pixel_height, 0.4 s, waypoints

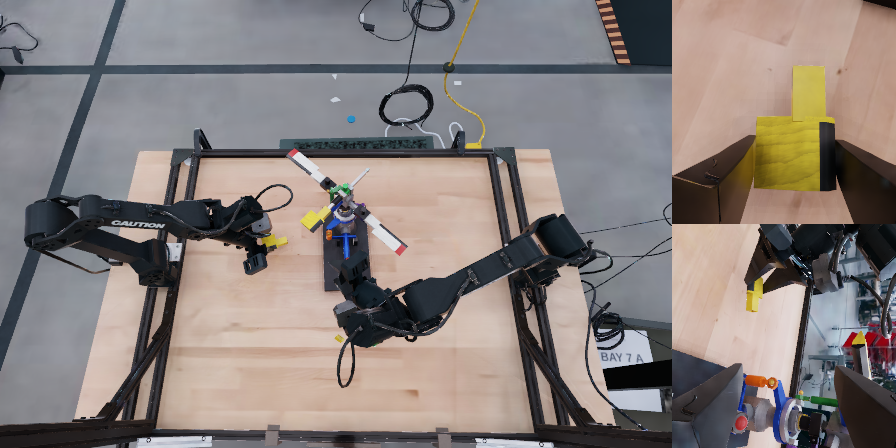R -14 828 253, -65 43 63, -15 -88 45, 50. L -192 972 379, 47 87 14, 28 0 -96, 40. Camera 1023, -2 92 40, 100 2 0

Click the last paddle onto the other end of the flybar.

R342276186485463488501 L274253119509545496460
